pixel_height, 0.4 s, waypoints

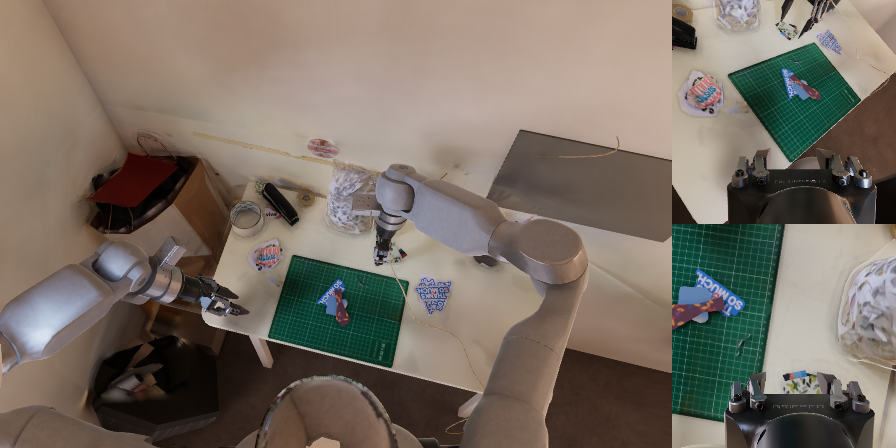R 114 1322 569, -8 100 -3, 9 4 100, 62. L -200 1229 405, 64 77 3, 53 -41 -74, 55. Camera 1362, 1 90 44, 100 -1 0

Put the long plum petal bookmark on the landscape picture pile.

R372269049498563496481 L240304134500500500501
